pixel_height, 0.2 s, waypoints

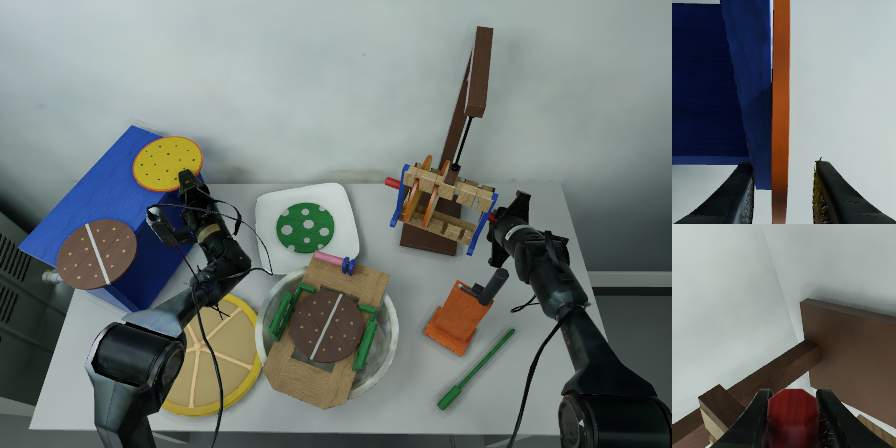R 302 755 458, 5 68 74, -29 71 -64, 17. L -307 714 528, -48 0 88, 0 -100 0, 23. Camera 944, -2 86 51, 100 2 0

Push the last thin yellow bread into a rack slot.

R499219189500500500483 L187178231500500500501
